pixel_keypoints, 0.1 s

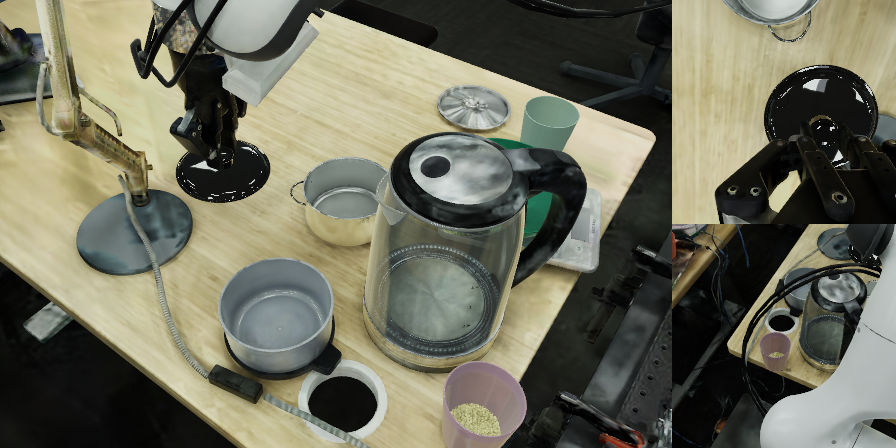R -144 -90 746, -3 65 76, -42 69 -60, 29. Camera 587, 0 -68 -74

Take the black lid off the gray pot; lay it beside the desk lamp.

R380270548396379530390394552
